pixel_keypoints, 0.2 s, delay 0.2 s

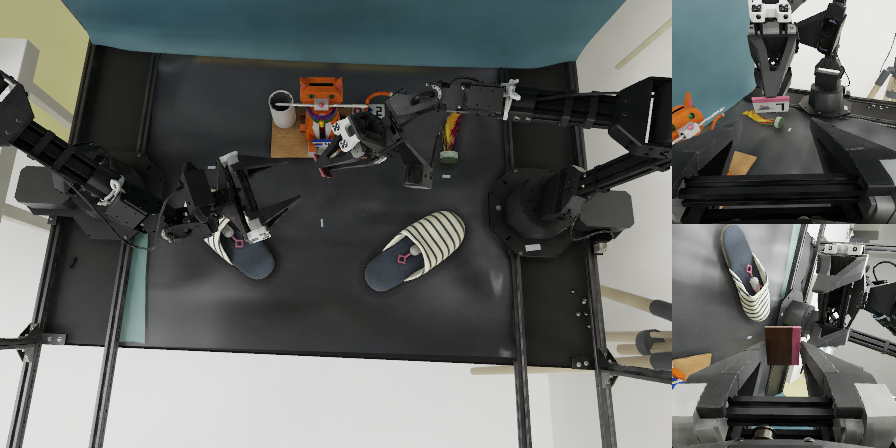R -14 -103 732, -79 45 41, -46 1 -89, 31. L -82 -73 721, 93 -36 6, 37 91 -20, 63. Camera 943, 1 -23 -97

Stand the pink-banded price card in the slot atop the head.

R550352497497410489486405503 L386471495462466493444398496
